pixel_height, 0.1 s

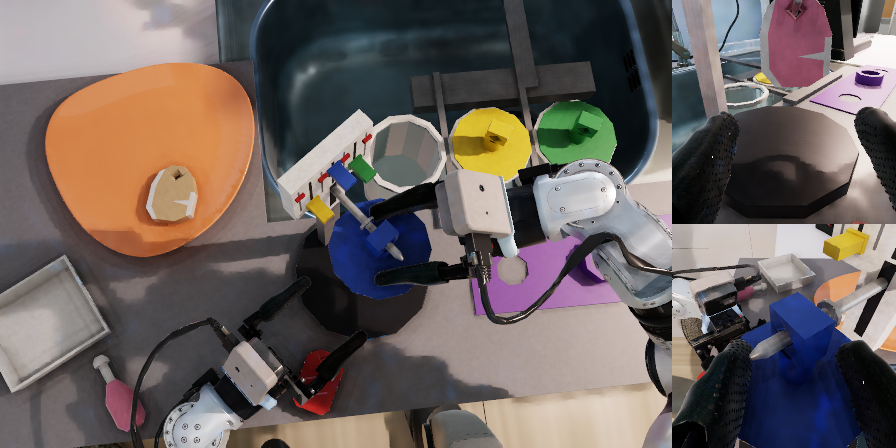R 46 611 146, -93 35 -13, -13 1 99, 49. L -10 726 101, 74 -4 67, 67 0 -74, 69. Camera 803, 0 97 26, 100 0 0

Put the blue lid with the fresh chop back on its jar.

R386245189501500499497 L326315077500500500501
